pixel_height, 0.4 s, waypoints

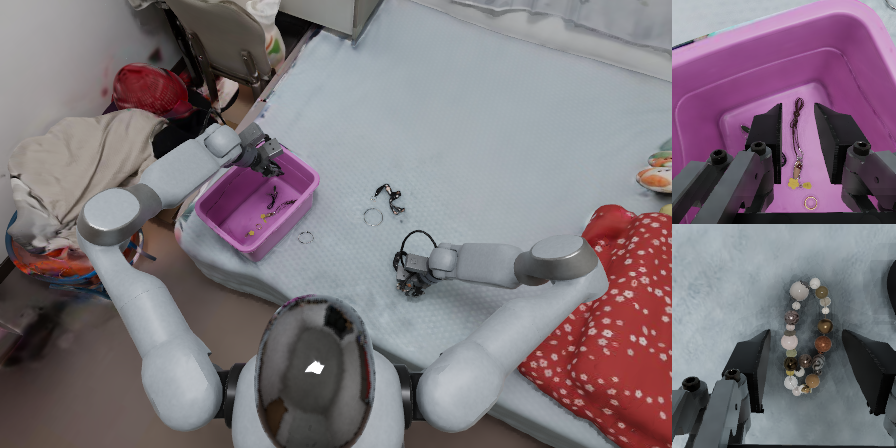R 268 1325 384, -17 98 4, 20 0 98, 48. L -152 1100 695, 42 86 28, 53 2 -85, 23. Camera 1337, 2 91 42, 100 -2 0

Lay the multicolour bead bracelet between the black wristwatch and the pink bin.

R408288010500500500484 L280171236500500500501
